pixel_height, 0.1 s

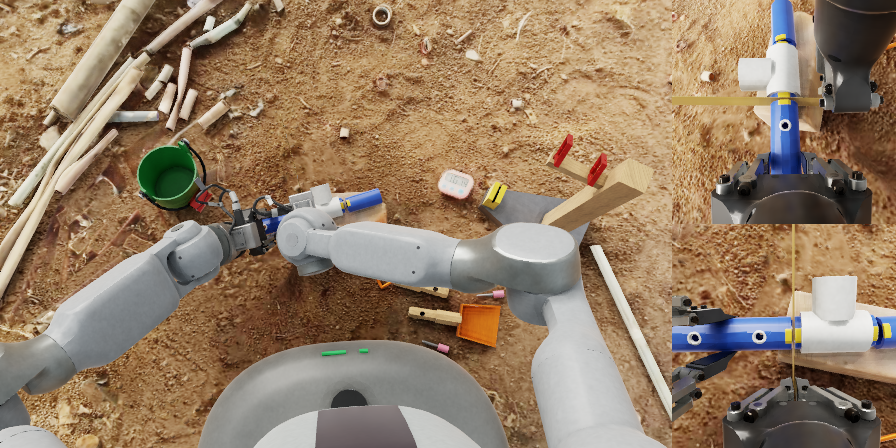R -45 1182 279, 0 98 21, 97 -5 25, 2. L -120 1160 311, 38 83 40, 26 32 -91, 32. Camera 1255, 0 97 26, 100 0 0

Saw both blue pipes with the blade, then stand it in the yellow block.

R316247067499499500498 L279223095500500500468
